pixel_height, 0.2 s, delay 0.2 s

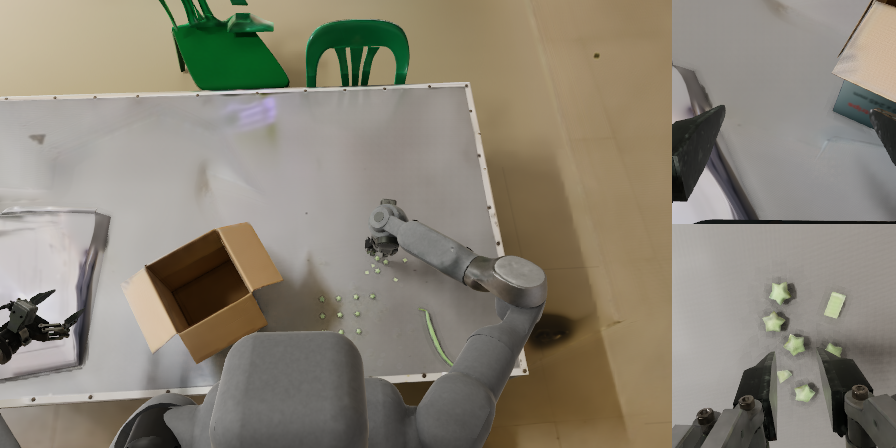R 147 1417 508, 0 100 8, 100 0 -9, 27. L -617 1179 305, 38 59 71, 87 3 -49, 88. Camera 1453, 1 92 39, 100 -1 0

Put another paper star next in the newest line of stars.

R377257020500500500501
